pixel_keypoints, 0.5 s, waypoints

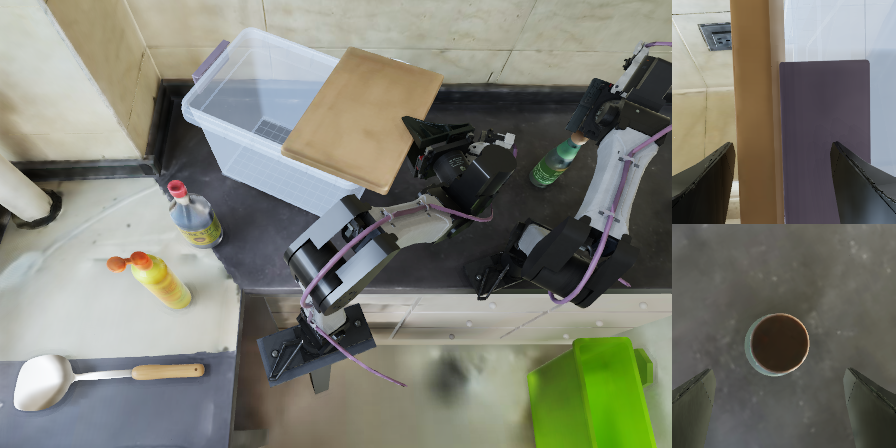R 523 -196 875, 34 -33 88, 89 42 -19, 66. L 135 -175 801, -35 -82 46, -2 50 87, 49. Camera 895, 2 -44 -90

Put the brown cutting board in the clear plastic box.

R766370500734347499773368501 L599431488569374486573339491
